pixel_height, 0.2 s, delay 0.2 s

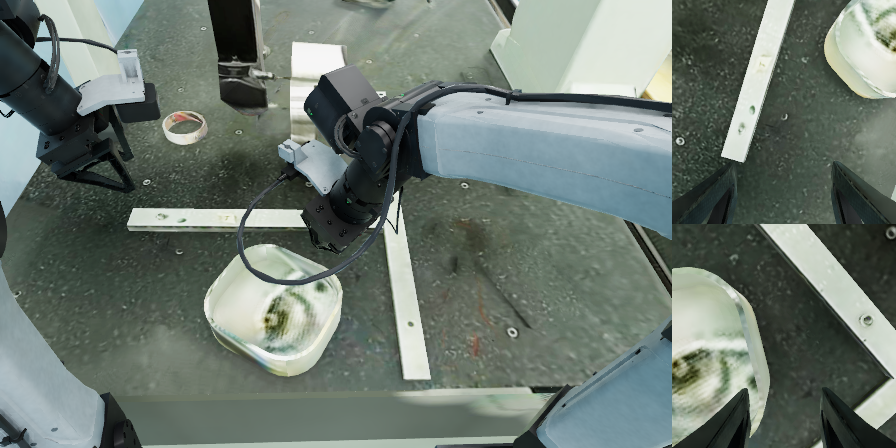R 7 439 350, -29 93 24, 64 0 77, 44. L -256 366 388, 35 93 11, 33 -2 -94, 60. Camera 553, 3 77 64, 100 -4 0

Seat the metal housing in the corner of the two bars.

R319236115501482502493 L123167186500500500501
